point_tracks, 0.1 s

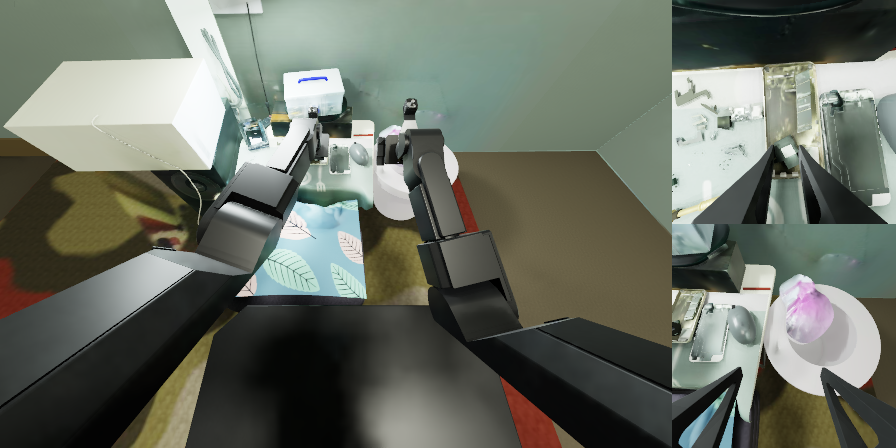R 168 -193 584, 1 -22 98, 100 -1 -1, 87. L -69 -227 700, 4 2 100, 100 7 -4, 28. Base. Camera 514, -1 -50 -87
0: (412.2, 147.9, 0.466)
1: (377.8, 153.9, 0.584)
2: (417.0, 153.5, 0.583)
10: (309.1, 139.6, 0.580)
11: (322.3, 155.4, 0.699)
12: (307.8, 154.6, 0.701)
base: (0.000, 0.000, 0.000)

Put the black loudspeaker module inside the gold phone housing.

0: (412.3, 147.9, 0.466)
1: (377.8, 153.9, 0.584)
2: (417.0, 153.5, 0.583)
10: (309.9, 139.7, 0.580)
11: (320.9, 155.4, 0.699)
12: (310.5, 154.8, 0.700)
